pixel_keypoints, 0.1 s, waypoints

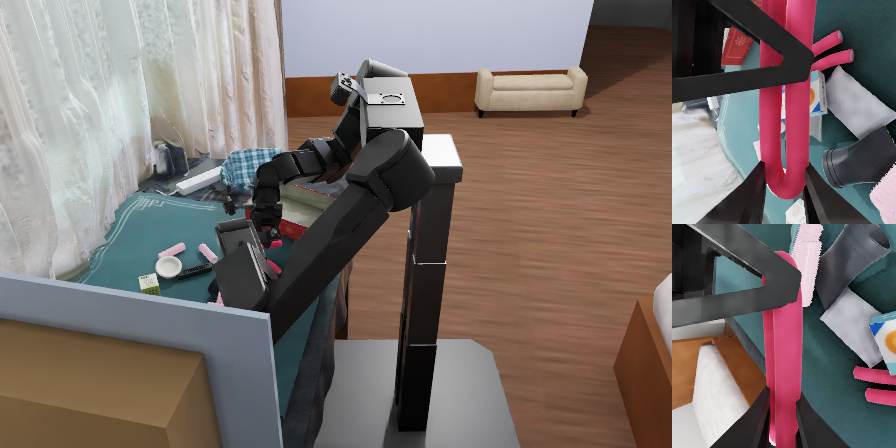R -172 48 1536, 3 98 -21, -29 21 93, 15. L -240 59 1509, -10 17 98, 23 96 -14, 26. Base. Camera 1035, 0 -83 -56

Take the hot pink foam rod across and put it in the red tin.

R430459501431528506429530497 L399526500404555499399518501 B499500500
